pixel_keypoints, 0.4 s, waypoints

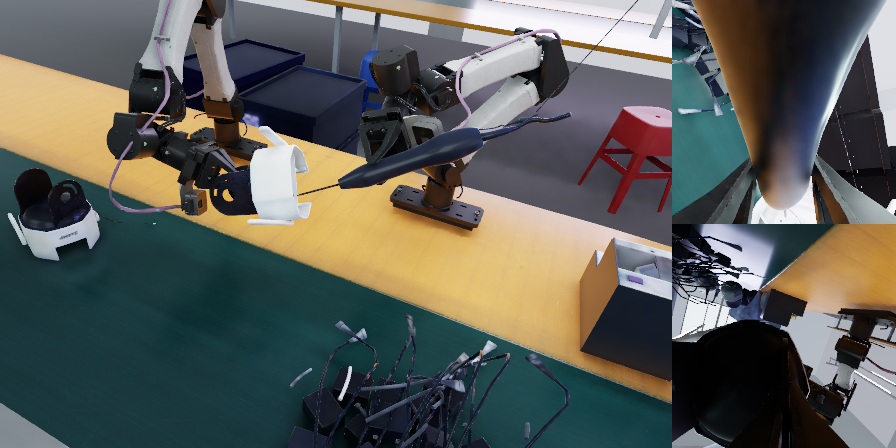R -166 -72 810, 90 44 0, 14 -28 95, 3. L 64 -87 728, -29 73 -63, -36 -69 -63, 35. Camera 580, 7 -81 -58

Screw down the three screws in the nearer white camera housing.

R344394501404441504408438498 L552356508532417525536431494
